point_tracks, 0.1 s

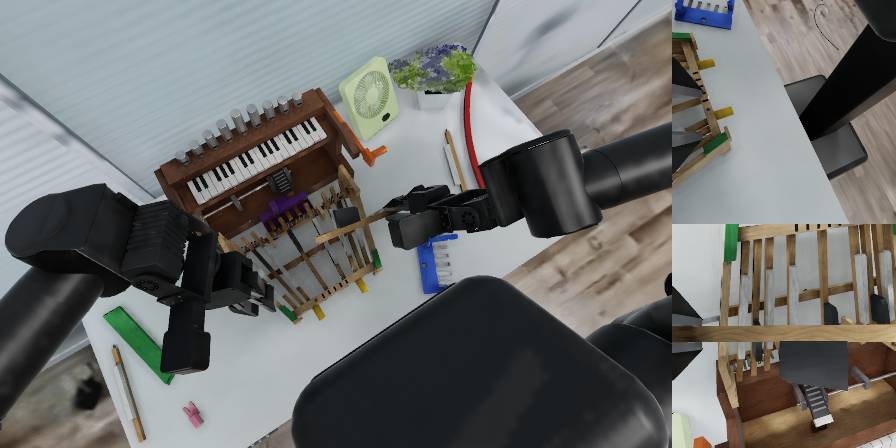R 112 -24 703, -52 -2 85, -25 -95 -17, 12. L -119 126 576, 40 49 78, -91 28 29, 26. Camera 848, 0 -31 -95
0: (442.1, 211.0, 0.601)
1: (395.9, 219.7, 0.706)
2: (392.3, 203.8, 0.700)
10: (210.4, 275.1, 0.483)
11: (248.6, 307.1, 0.583)
12: (273.6, 300.7, 0.569)

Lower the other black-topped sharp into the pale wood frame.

0: (432.7, 222.9, 0.597)
1: (382.9, 227.5, 0.695)
2: (379.8, 217.9, 0.690)
10: (231.5, 257.9, 0.487)
11: (266.5, 297.9, 0.581)
12: (291.9, 293.0, 0.565)
